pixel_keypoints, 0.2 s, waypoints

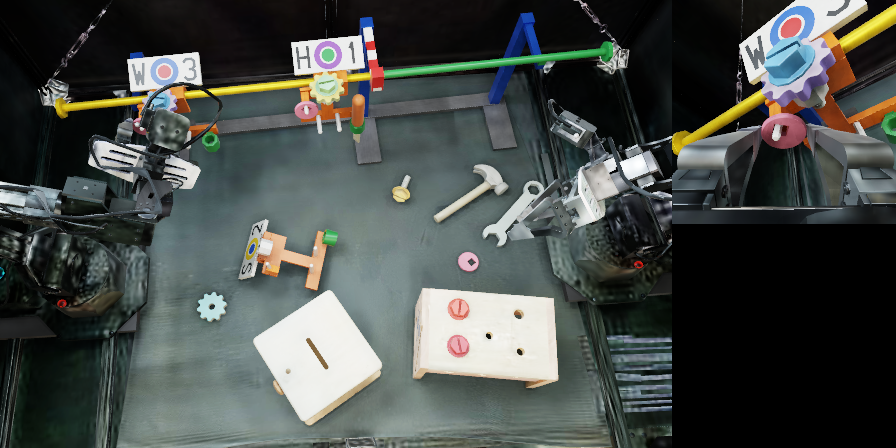R 261 0 793, -76 36 54, -46 29 -84, 64. L -301 -152 882, -21 -72 66, 84 21 50, 37. Camera 1003, -2 -37 -93

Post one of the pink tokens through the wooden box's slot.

R766452501686488502674514502 L307445486315370478302365498
